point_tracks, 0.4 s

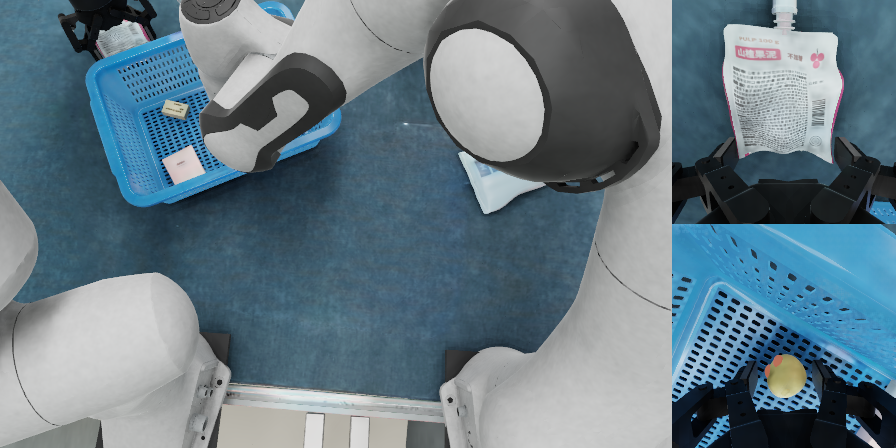R -138 -145 864, -1 30 95, -59 77 -25, 49. L -370 -310 901, 12 48 87, 86 -48 14, 85. Camera 804, 0 -30 -95
0: (242.9, 100.9, 0.749)
1: (267.5, 123.6, 0.872)
2: (241.9, 153.5, 0.855)
10: (90.5, -10.7, 0.797)
11: (154.2, 36.0, 0.909)
12: (99.7, 61.7, 0.894)

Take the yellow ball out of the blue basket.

0: (243.7, 100.7, 0.747)
1: (268.5, 123.2, 0.870)
2: (242.7, 153.5, 0.853)
10: (90.7, -10.8, 0.797)
11: (154.5, 36.0, 0.909)
12: (99.8, 61.7, 0.894)
